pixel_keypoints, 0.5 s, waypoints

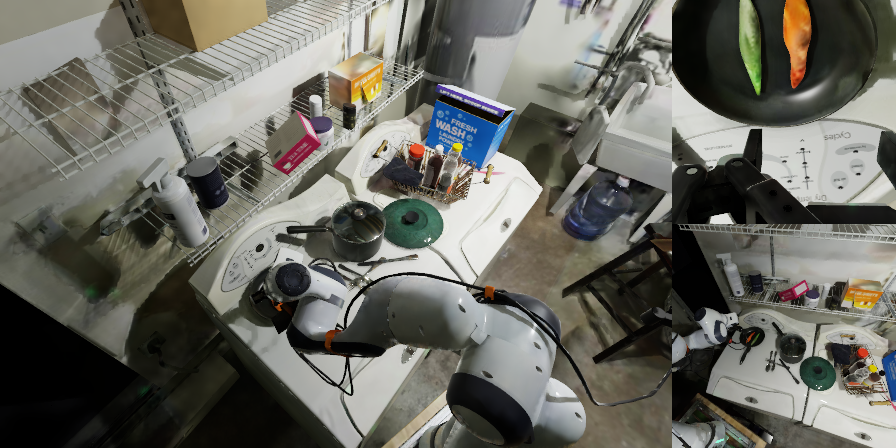R -186 187 1006, -30 22 93, -82 44 -37, 71. Camera 1056, 0 -62 -78

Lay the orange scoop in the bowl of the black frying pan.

R451593434460584445428613438
